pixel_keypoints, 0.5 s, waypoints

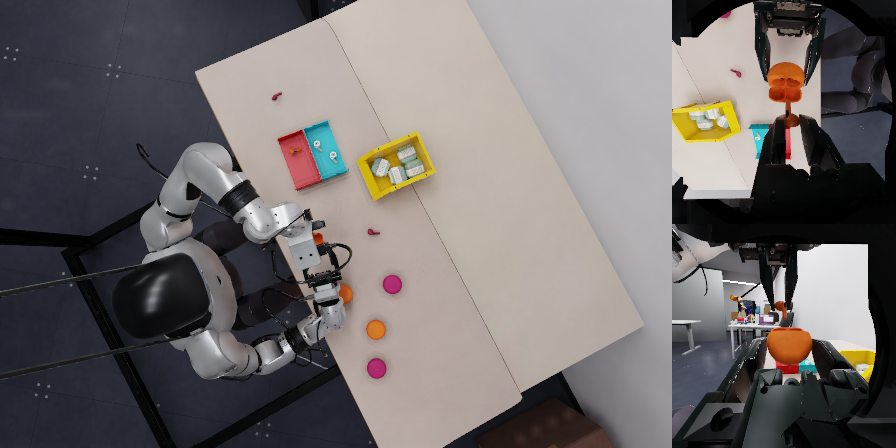R -45 58 923, -24 -96 -18, 97 -24 0, 49. L -68 15 877, 11 16 98, -95 31 5, 16. Camera 1077, 0 -8 -100

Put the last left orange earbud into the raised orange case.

R493611500475540500486536500 L462507504465520504477515505
